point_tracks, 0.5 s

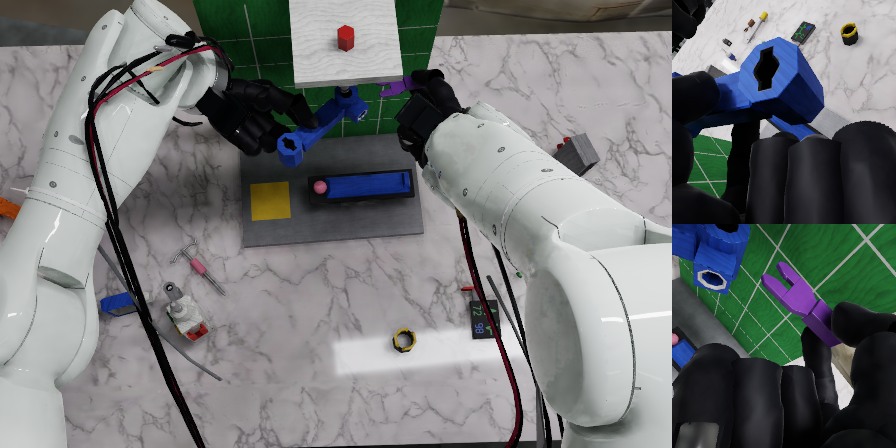R 111 -184 910, -22 -93 30, 6 -32 -94, 10, tips -8 -149 191, 1 -155 182, -30 -137 94, -13 -136 82, 2 -128 80. L -29 -123 912, 97 24 -9, 1 31 95, 19, tips -29 152 184, -20 169 179, -29 139 85, -18 136 76, 1 130 70. Camera 1124, 0 -29 -96
0: (447.5, 164.6, 0.873)
1: (420.6, 86.2, 0.924)
2: (424.6, 74.2, 0.895)
3: (-0.008, -0.149, 0.191)
4: (0.001, -0.155, 0.182)
5: (-0.030, -0.137, 0.094)
6: (-0.013, -0.136, 0.082)
7: (0.002, -0.128, 0.080)
10: (224.7, 106.7, 0.923)
11: (314.1, 134.7, 0.930)
12: (312.8, 121.1, 0.893)
13: (-0.029, 0.152, 0.184)
14: (-0.020, 0.169, 0.179)
15: (-0.029, 0.139, 0.085)
16: (-0.018, 0.136, 0.076)
17: (0.001, 0.130, 0.070)

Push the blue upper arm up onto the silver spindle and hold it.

0: (445.5, 155.6, 0.866)
1: (417.0, 74.3, 0.909)
2: (419.3, 66.4, 0.890)
3: (-0.008, -0.148, 0.192)
10: (223.9, 107.1, 0.924)
11: (312.9, 131.6, 0.922)
12: (312.2, 124.7, 0.903)
